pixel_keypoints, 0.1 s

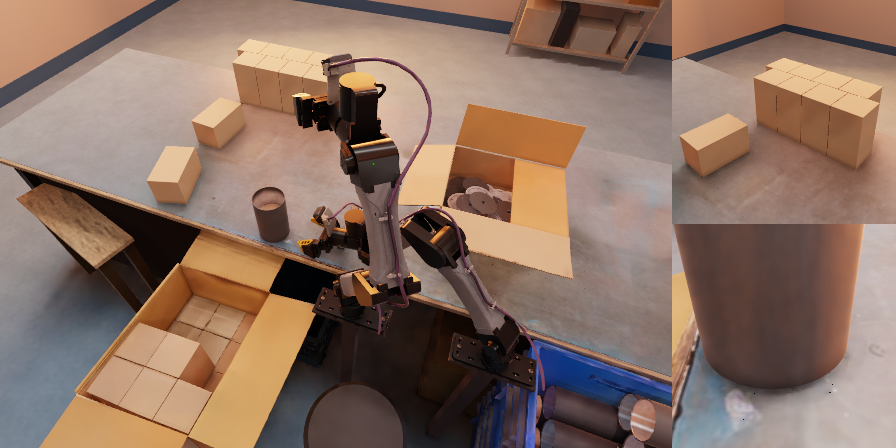R -87 23 1191, -91 -16 38, 37 -70 60, 92. L -19 -262 774, -33 -67 67, 94 -25 21, 93. Camera 975, 0 -64 -77

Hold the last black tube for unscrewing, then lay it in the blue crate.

R507520495461530486478488492 L511349500518299501463314499
